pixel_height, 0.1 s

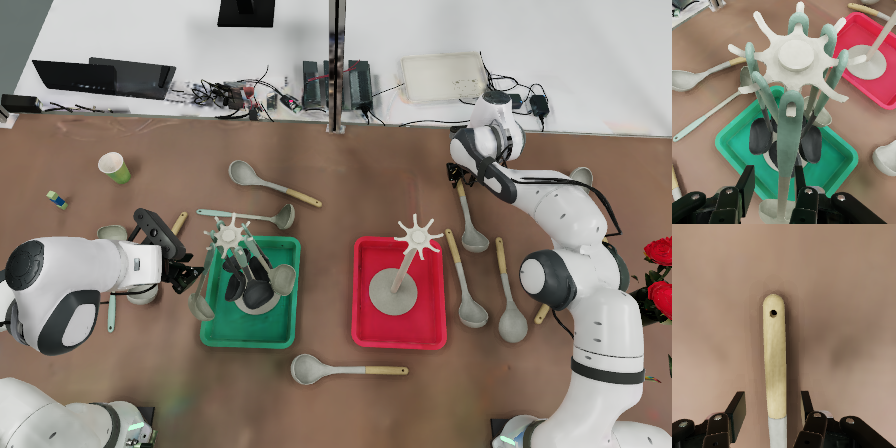R 421 1213 702, 2 99 -14, 99 0 11, 50. L -292 894 313, 38 87 31, 67 -3 -74, 37. Camera 1267, 1 91 42, 100 -2 0

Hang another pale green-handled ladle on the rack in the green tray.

R463183054500500500499 L174261355486464515511
